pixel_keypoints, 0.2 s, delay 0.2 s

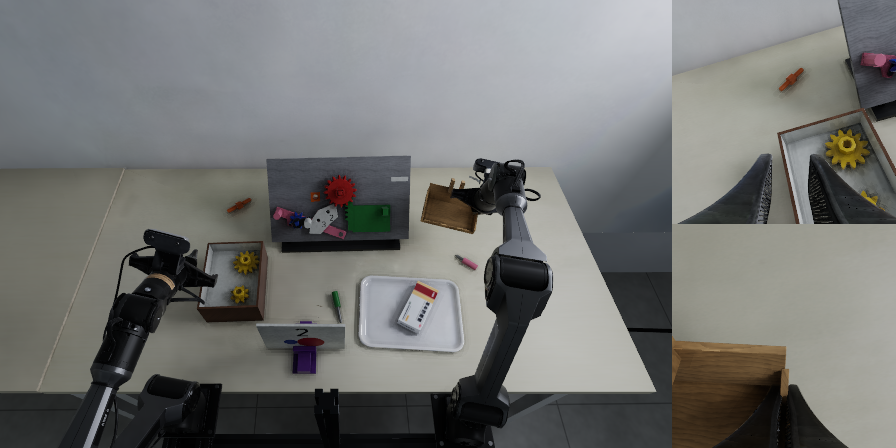R 370 -38 1082, 6 26 96, 96 24 -13, 4. L -310 63 860, 2 -37 93, 96 27 9, 23. Camera 1030, -1 -56 -83

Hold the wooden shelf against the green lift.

R619467424601482434607484436 L350599510375551505358544502
